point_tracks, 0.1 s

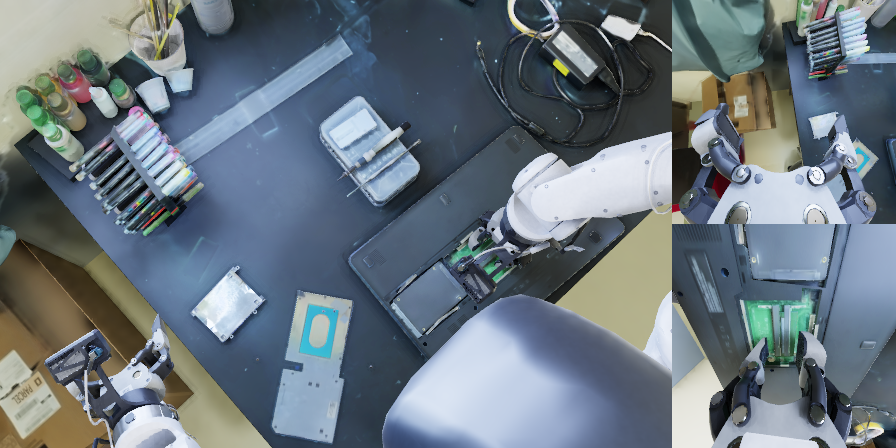R 251 45 1254, -17 34 92, -65 -75 16, 38. L -296 162 1036, -44 -53 72, 83 -55 11, 121. Camera 1264, 0 -20 -98
0: (519.5, 226.4, 1.144)
1: (502.7, 265.0, 1.250)
2: (478.5, 238.2, 1.259)
10: (138.9, 408.1, 0.949)
11: (160.4, 315.7, 1.043)
12: (70.2, 374.7, 1.028)

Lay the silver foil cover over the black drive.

0: (519.2, 225.7, 1.136)
1: (502.7, 264.9, 1.242)
2: (478.1, 237.6, 1.252)
